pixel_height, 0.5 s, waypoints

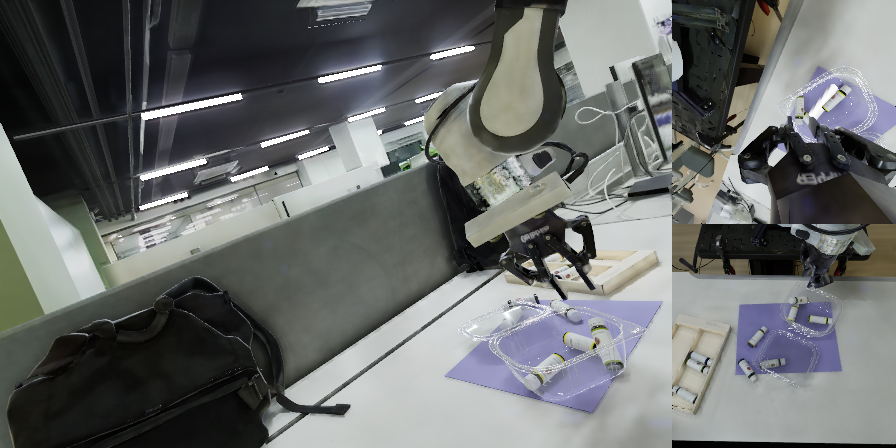R 284 252 542, 24 97 -7, -82 24 51, 35. Camera 393, -2 6 100, 93 37 0

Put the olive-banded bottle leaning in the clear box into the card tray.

R583316092502506498501
